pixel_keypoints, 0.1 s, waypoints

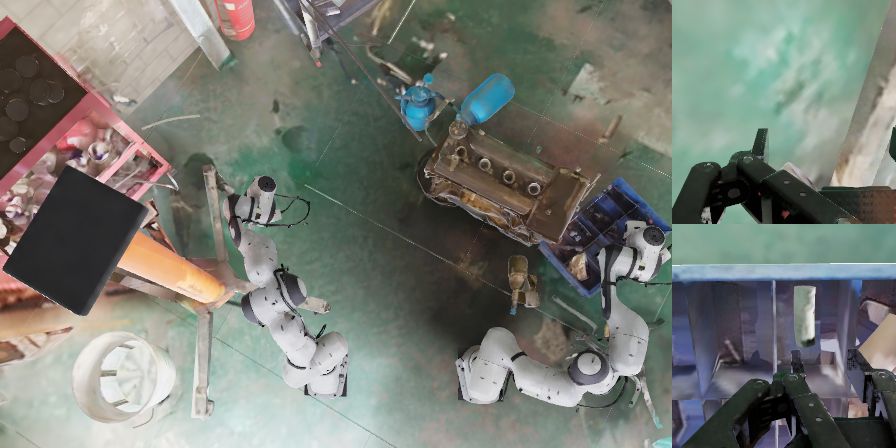R 1057 114 2324, 10 22 97, -77 63 -7, 37. L -372 -49 2528, -37 28 89, -83 32 -45, 87. Camera 2567, -10 -22 -97

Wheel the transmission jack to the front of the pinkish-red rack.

done
